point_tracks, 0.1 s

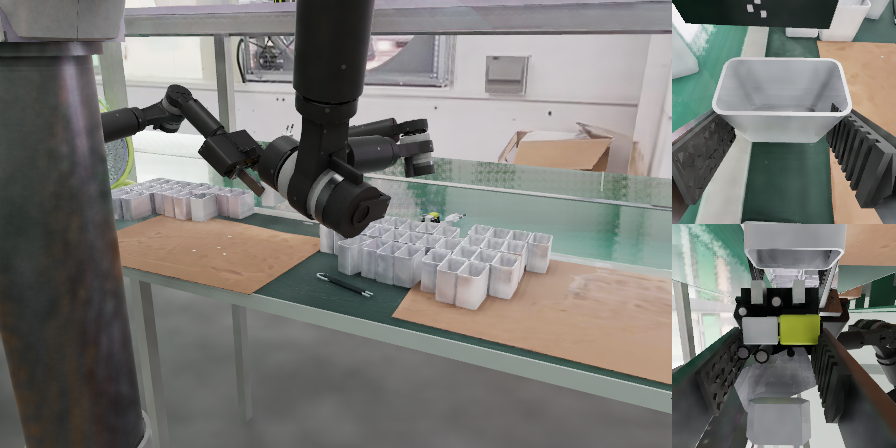R -105 -147 1121, -87 11 48, -43 30 -85, 42. L -150 -82 1157, 70 71 -11, -42 28 -86, 55. Camera 366, 0 -95 -32
0: (335.7, 142.9, 1.064)
1: (292.9, 150.9, 1.147)
2: (277.9, 156.4, 1.095)
10: (228.5, 147.0, 1.170)
11: (256.5, 189.7, 1.125)
12: (275.2, 181.9, 1.189)

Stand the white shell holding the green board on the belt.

0: (335.6, 143.0, 1.064)
1: (291.1, 151.7, 1.141)
2: (279.5, 155.9, 1.101)
10: (228.4, 147.2, 1.170)
11: (257.5, 189.5, 1.129)
12: (273.9, 182.7, 1.185)
